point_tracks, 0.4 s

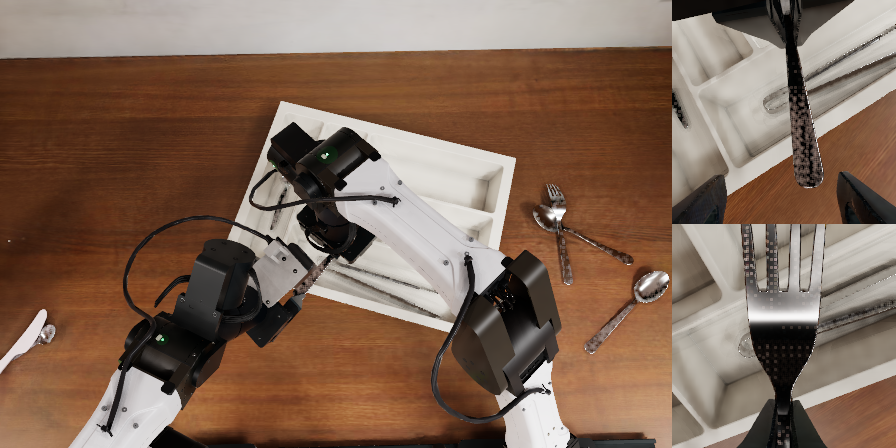R 7 32 831, 4 39 92, 75 60 -29, 7. L -73 87 783, 43 -17 89, 69 70 -20, 55. Camera 912, 0 -37 -93
0: (337.7, 212.6, 0.720)
1: (334.0, 239.6, 0.835)
2: (347.6, 250.8, 0.827)
10: (233.9, 311.8, 0.677)
11: (302.2, 304.9, 0.776)
12: (266.9, 266.9, 0.791)

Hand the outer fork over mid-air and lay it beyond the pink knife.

0: (327.8, 215.9, 0.725)
1: (325.5, 241.1, 0.840)
2: (335.1, 249.7, 0.834)
10: (241.3, 308.6, 0.712)
11: (309.3, 299.9, 0.807)
12: (273.5, 266.0, 0.826)
